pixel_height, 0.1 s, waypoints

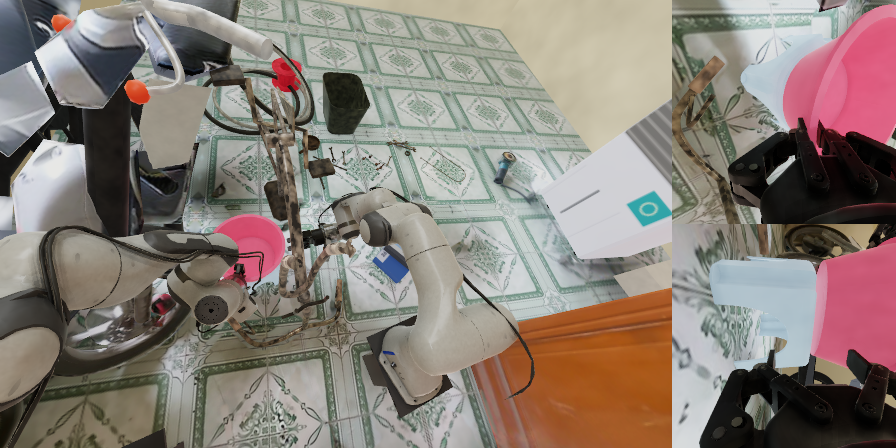R -11 1090 495, -94 7 -34, -7 -100 -3, 88. L -152 958 294, 2 87 49, 1 -49 87, 15. Camera 1229, 16 86 49, 98 -18 0

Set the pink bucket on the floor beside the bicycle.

R287245138500500500500 L242277285502500502485
